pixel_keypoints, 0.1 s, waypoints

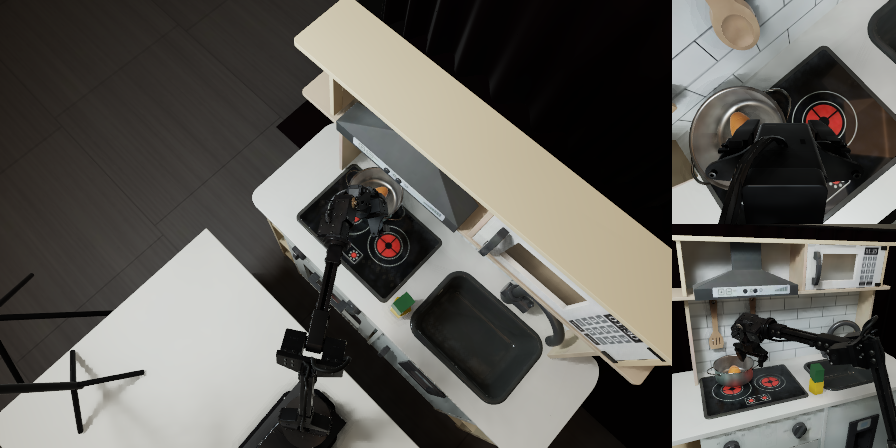R 94 -19 966, 49 11 87, 10 98 -19, 47. Camera 993, -1 -30 -95

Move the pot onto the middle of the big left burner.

R519474505543466503546509505
